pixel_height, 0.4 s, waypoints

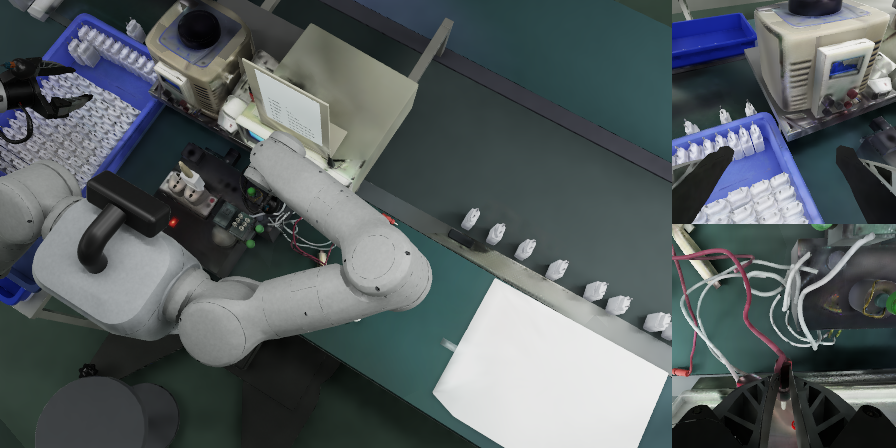R -90 1178 397, 7 99 14, -84 -2 55, 11. L -557 1081 612, 64 60 48, 59 1 -81, 82. Camera 1364, 0 96 26, 100 0 0

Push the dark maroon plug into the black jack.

R298192189493499489489
